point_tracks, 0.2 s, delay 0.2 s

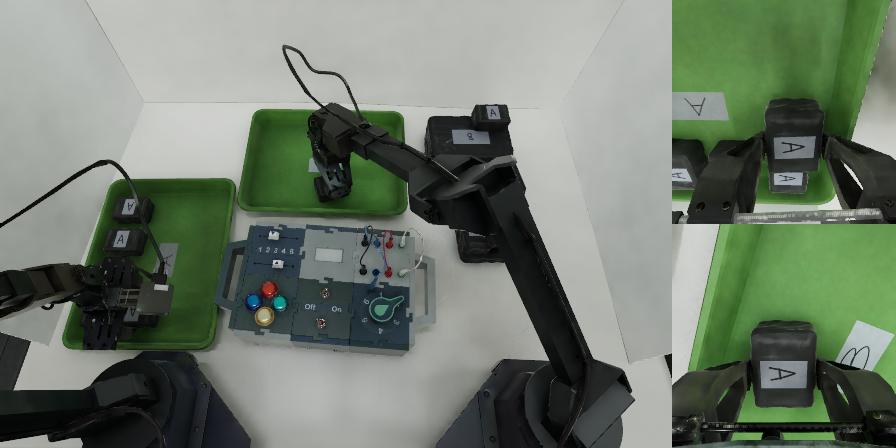R -10 -87 844, 3 46 89, -31 -84 44, 53. L -372 161 702, -1 39 92, -1 92 -39, 53. Camera 746, -2 -44 -90
0: (328.9, 150.4, 0.737)
1: (336.5, 198.0, 0.827)
2: (326.4, 171.8, 0.860)
10: (97.0, 297.6, 0.592)
11: (129.3, 332.1, 0.688)
12: (137.9, 292.2, 0.716)

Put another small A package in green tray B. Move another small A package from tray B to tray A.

0: (325.5, 150.7, 0.734)
1: (331.7, 194.5, 0.830)
2: (323.9, 174.5, 0.854)
10: (106.5, 305.8, 0.608)
11: (138.5, 337.1, 0.703)
12: (145.5, 307.2, 0.728)
